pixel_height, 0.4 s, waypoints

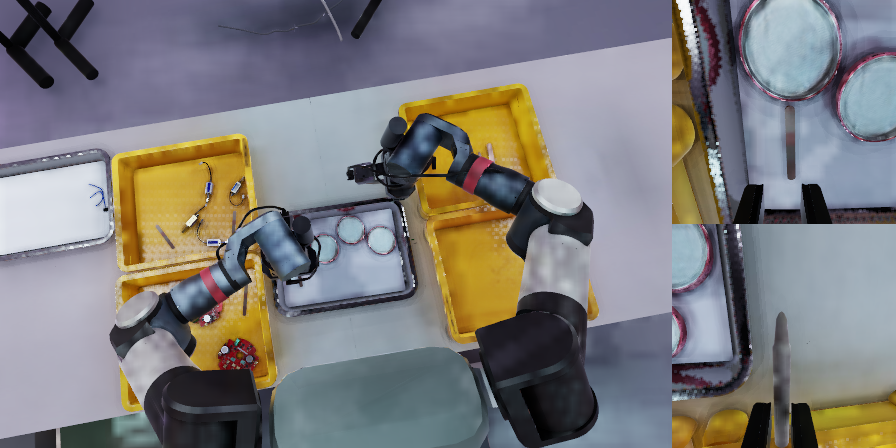R 128 1071 393, -8 99 10, -12 -11 99, 10. L -109 1102 185, 1 100 -1, 99 -1 13, 19. Camera 1168, -1 97 26, 100 1 0

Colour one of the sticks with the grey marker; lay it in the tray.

R385182053492497491490 L265282104501511500501
